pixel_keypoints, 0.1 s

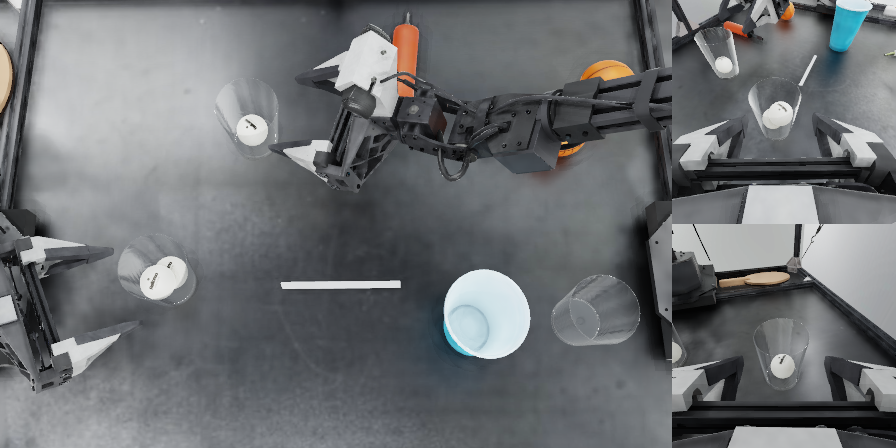R -51 -126 769, -86 -16 48, 32 -91 26, 81. L -236 70 723, 83 -25 50, 42 87 -27, 80. Camera 809, -1 -28 -96

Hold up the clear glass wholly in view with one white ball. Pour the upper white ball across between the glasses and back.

R536364532432406532462295532 L183644533313651534281532531
